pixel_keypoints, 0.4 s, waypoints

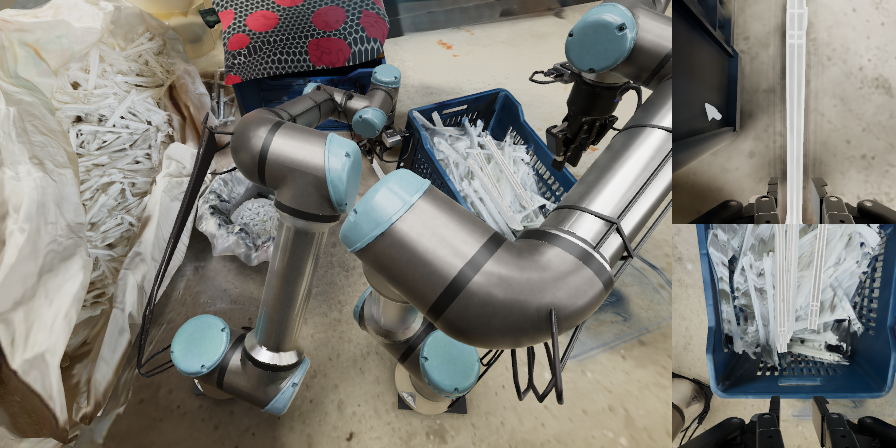R 452 -123 726, 8 70 71, 94 -28 17, 30. L 129 -215 1202, 0 52 85, -93 32 -20, 30. Camera 953, 0 -52 -85

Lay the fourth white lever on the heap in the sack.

R753323500719411501738403499 L542368515530412513546404515
